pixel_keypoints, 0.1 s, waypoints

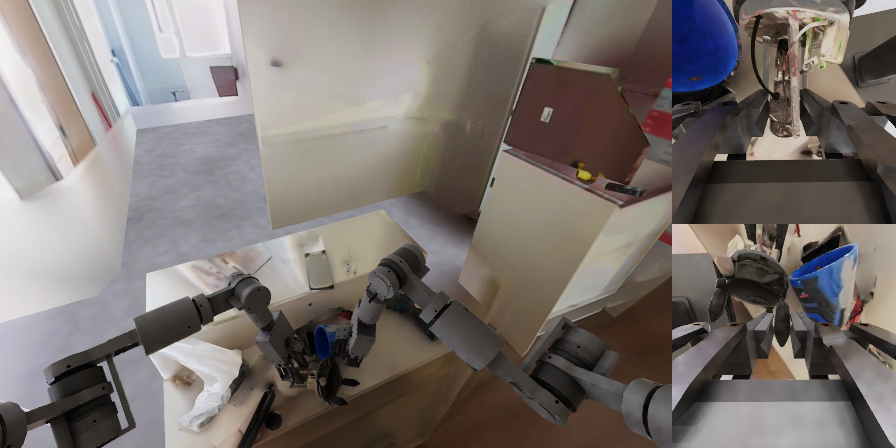R 37 338 825, -14 68 72, 10 -72 69, 18. L -96 406 879, 34 79 51, -19 59 -78, 30. Base. Camera 899, 0 -80 -60

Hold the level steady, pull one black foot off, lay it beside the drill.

R526666503517700509517689495 L447682498465725514467714487 B500500500
